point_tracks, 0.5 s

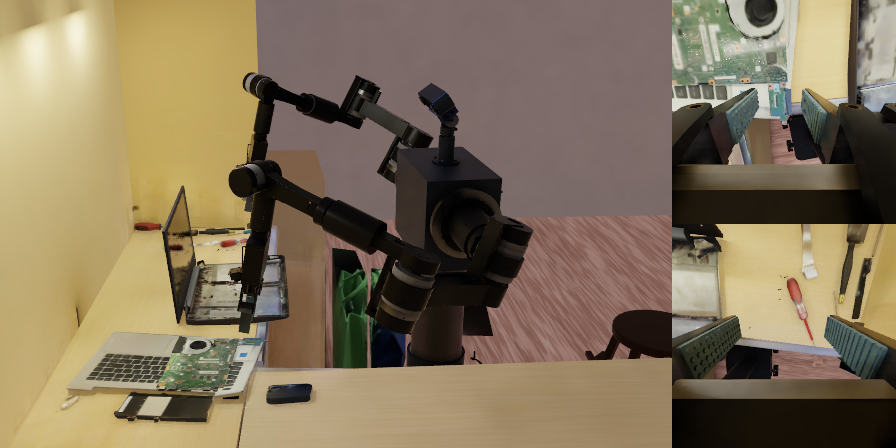R -261 -52 2178, -21 93 31, -17 -35 92, 84. L -197 214 1643, -17 91 37, 7 -37 93, 47. Base. Camera 832, 0 -94 -34
0: (254.6, 167.4, 2.141)
1: (248.4, 212.1, 2.130)
2: (246.1, 200.6, 2.226)
10: (253.9, 272.7, 1.599)
11: (249.5, 313.6, 1.674)
12: (244.2, 328.3, 1.612)
base: (0.000, 0.000, 0.000)

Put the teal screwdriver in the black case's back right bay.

0: (254.5, 167.3, 2.141)
1: (248.4, 212.1, 2.130)
2: (246.1, 200.5, 2.226)
10: (263.7, 249.9, 1.500)
11: (258.1, 296.5, 1.571)
12: (262.5, 310.9, 1.509)
